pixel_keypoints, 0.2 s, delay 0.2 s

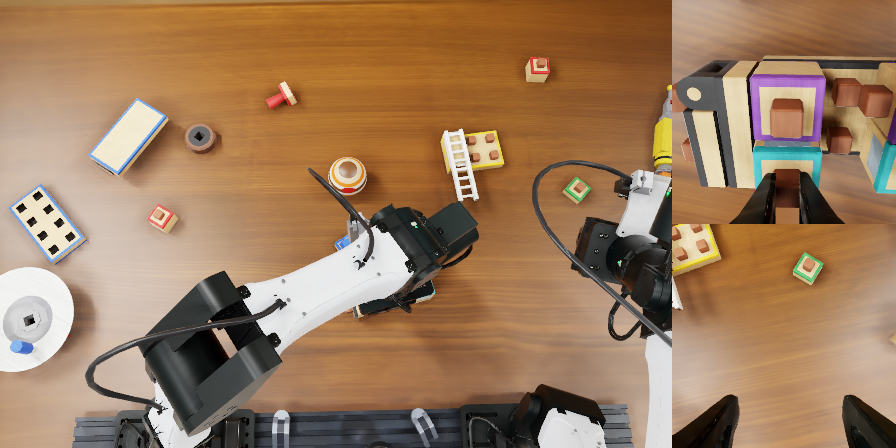R 346 22 736, 11 -20 97, 97 21 -6, 53. L 71 105 842, -2 32 95, 96 -25 11, 13. Camera 903, 0 -31 -95

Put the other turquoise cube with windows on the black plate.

R804562500735515500796535500 L555581507552606506539611507
